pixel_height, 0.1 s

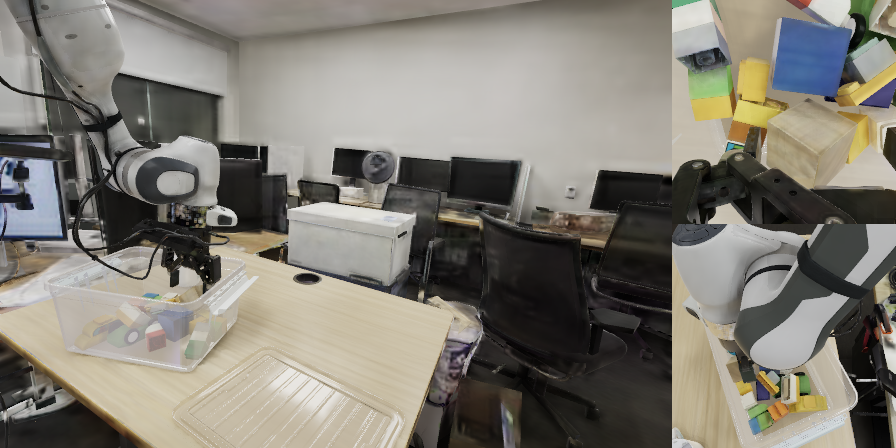R -310 352 688, -8 100 3, -95 -8 30, 86. Camera 433, 2 24 97, 100 -7 0

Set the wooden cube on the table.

R192300061499500498501
